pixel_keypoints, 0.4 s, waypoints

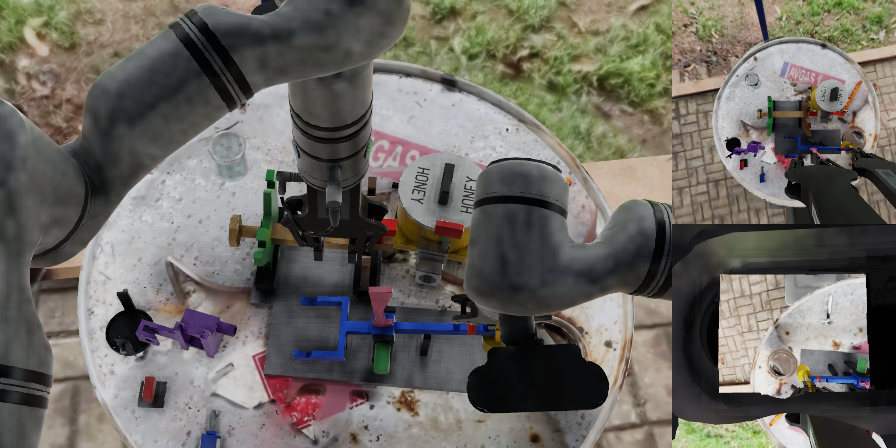R 161 93 809, 15 28 95, -99 3 15, 7. L 0 21 753, 1 50 87, 100 7 -5, 24. Camera 846, 0 -51 -86

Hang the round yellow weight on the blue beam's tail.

R663602500668639501648640499 L498427500526537499474532500
